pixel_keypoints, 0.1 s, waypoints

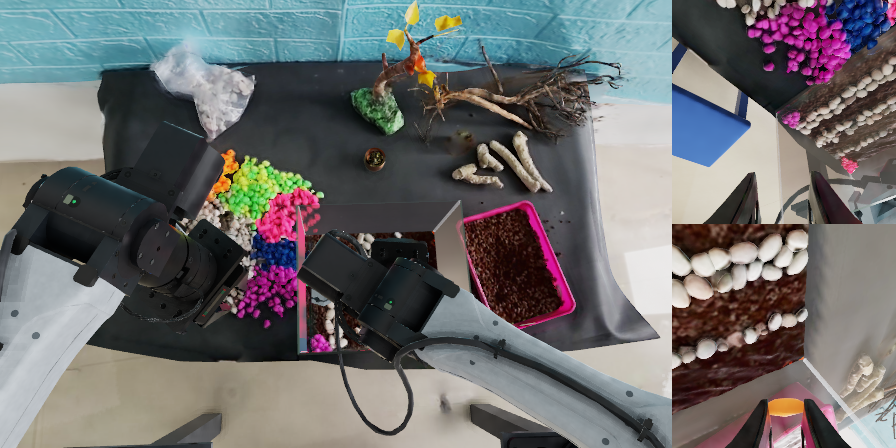R 93 53 646, 22 -20 95, 0 -98 -21, 18. L -124 81 547, 23 37 90, 61 -78 16, 26. Camera 729, 1 -24 -97

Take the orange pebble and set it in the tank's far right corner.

R566593568582564549582532550 L341558507404588505381631502
